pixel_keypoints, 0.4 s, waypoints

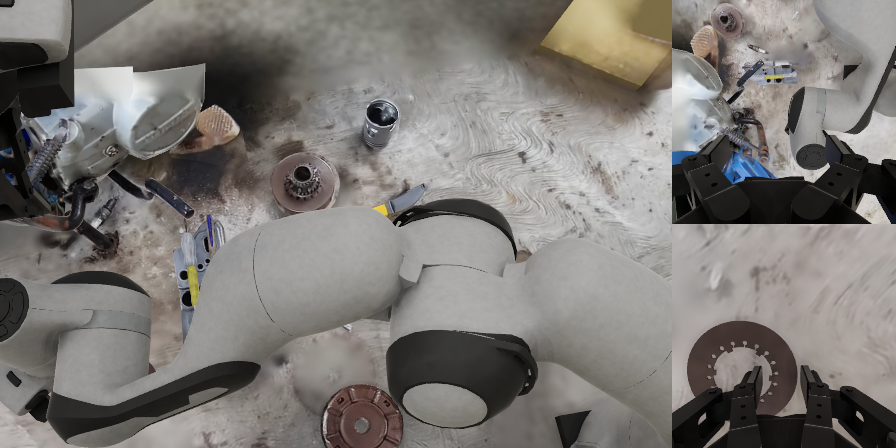R -341 213 993, 1 39 92, -76 -59 25, 36. L -246 -54 560, 0 38 93, 15 92 -37, 85. Camera 1019, 0 -38 -93

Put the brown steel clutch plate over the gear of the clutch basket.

R237692500278735501255701499
